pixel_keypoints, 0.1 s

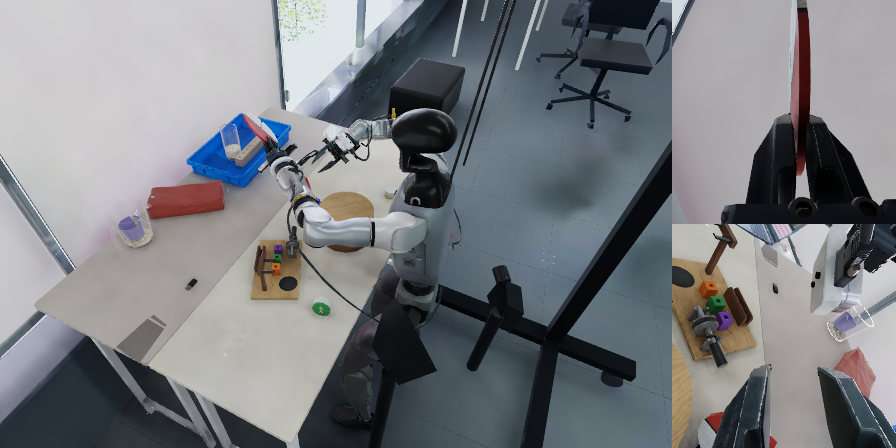R -52 -168 1233, -74 65 -18, -64 -76 -10, 26. L -188 -228 1169, -44 -76 47, -73 61 31, 5. Camera 966, 1 -71 -70

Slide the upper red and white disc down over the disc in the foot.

R512376500488425500476403499 L446423500433378503439374506
